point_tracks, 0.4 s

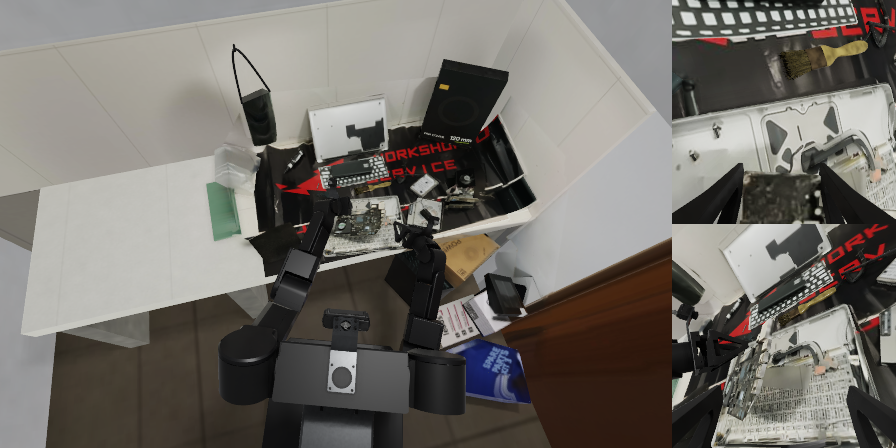R 241 9 1242, -39 -58 72, 81 16 56, 85. L 33 -71 1387, 41 -10 91, 90 -7 -42, 52. Camera 1292, 1 -43 -90
0: (424.3, 247.9, 1.155)
1: (394.1, 224.1, 1.212)
2: (415.1, 228.7, 1.271)
10: (331.5, 207.4, 1.278)
11: (353.0, 205.0, 1.372)
12: (336.2, 206.6, 1.402)

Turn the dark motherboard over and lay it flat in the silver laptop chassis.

0: (429.1, 221.3, 1.167)
1: (397.5, 198.2, 1.191)
2: (405.3, 207.9, 1.272)
10: (325.5, 208.4, 1.286)
11: (354.2, 199.2, 1.336)
12: (345.1, 204.6, 1.383)
